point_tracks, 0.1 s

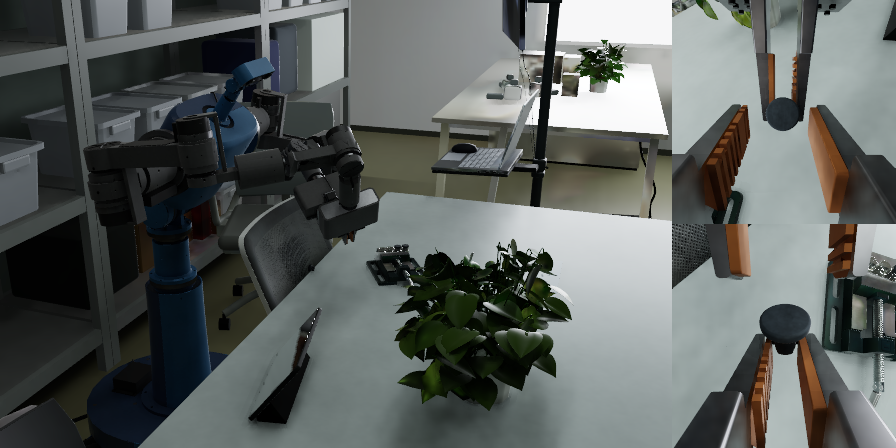R 30 35 1805, 0 54 84, 92 -34 21, 11. L 15 3 1830, 40 71 -58, -92 34 -22, 27. Camera 805, 0 -94 -34
0: (349.1, 211.0, 1.703)
1: (342.6, 240.4, 1.801)
2: (354.2, 236.1, 1.808)
10: (323.0, 192.1, 1.900)
11: (333.2, 228.5, 1.825)
12: (350.6, 222.0, 1.835)

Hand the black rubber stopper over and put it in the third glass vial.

0: (349.1, 211.0, 1.703)
1: (343.3, 240.2, 1.802)
2: (353.6, 236.4, 1.807)
10: (322.8, 192.1, 1.900)
11: (333.1, 228.5, 1.825)
12: (350.5, 222.0, 1.835)
